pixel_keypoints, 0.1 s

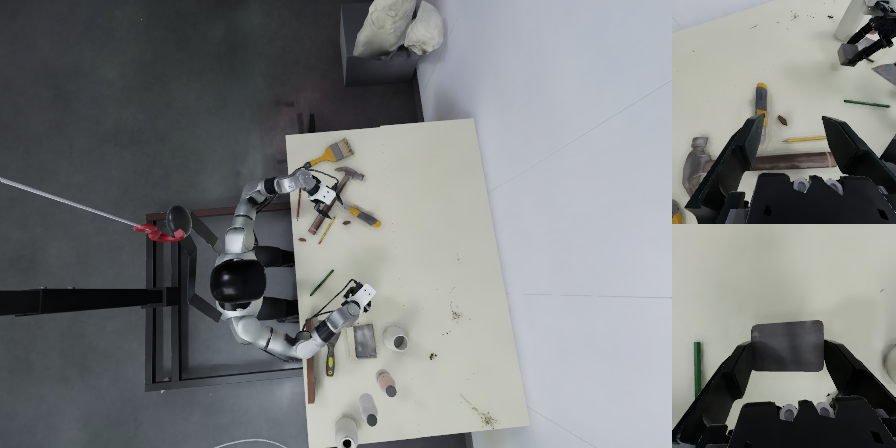R 91 261 1280, 32 -20 93, 74 66 -11, 66. L -2 -48 1241, 65 59 48, -59 79 -17, 63. Camera 1360, 1 -19 -98

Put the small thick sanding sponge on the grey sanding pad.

R517637492521609491530623494 L477448500492495499507464501
